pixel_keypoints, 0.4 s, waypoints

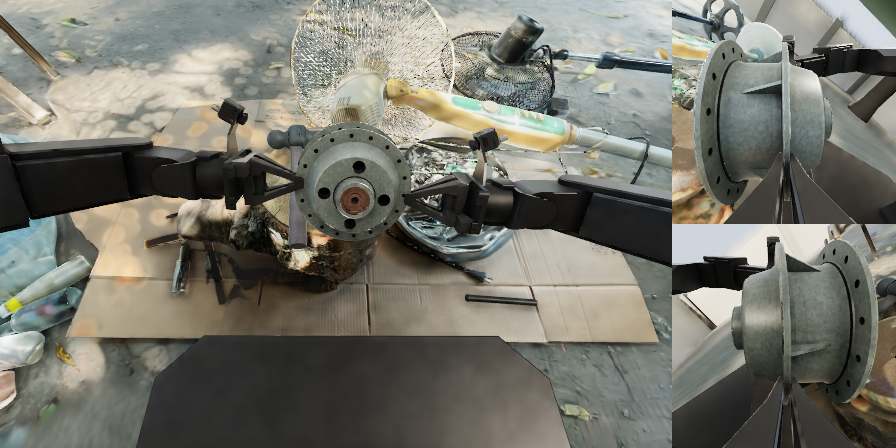R 117 -39 457, -100 -5 7, 9 -42 90, 5. L -59 -63 444, 100 7 5, 1 43 -90, 4. Base. Camera 759, 0 -50 -87

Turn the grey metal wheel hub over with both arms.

R657458483577452476574451471 L381419499462428495463428490 B500500500
